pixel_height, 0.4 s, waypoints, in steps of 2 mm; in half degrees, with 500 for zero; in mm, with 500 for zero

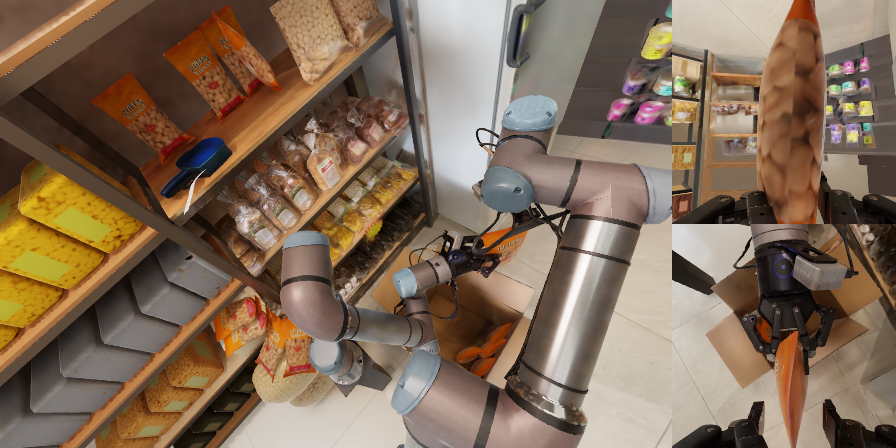R 223 677 401, 4 100 -3, -24 4 97, 50. L 211 823 398, 93 18 33, -33 0 94, 38. Camera 1805, -28 78 56, 94 34 0

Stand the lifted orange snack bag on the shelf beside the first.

R510218563500500500499 L472216499500499500499
